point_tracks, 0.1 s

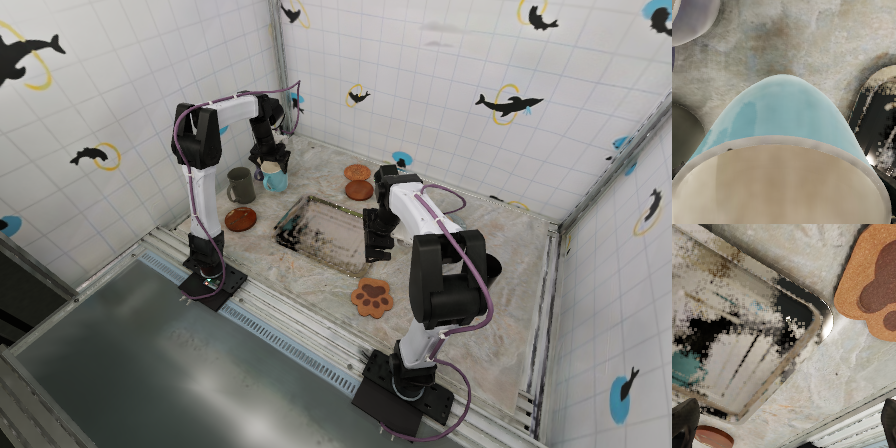R 88 53 817, -24 51 83, 0 85 -53, 96. L -215 -191 1053, 8 64 76, 95 17 -25, 82. Camera 783, 0 -67 -74
0: (385.3, 220.5, 0.718)
1: (367.6, 225.5, 0.847)
2: (370.0, 263.5, 0.786)
10: (264.9, 139.5, 0.962)
11: (287.4, 170.9, 1.041)
12: (260.9, 167.2, 1.066)

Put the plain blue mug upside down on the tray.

0: (397.3, 220.9, 0.725)
1: (369.3, 213.3, 0.845)
2: (369.6, 253.9, 0.808)
10: (264.5, 140.6, 0.916)
11: (296.0, 164.2, 0.993)
12: (273.9, 168.6, 1.026)
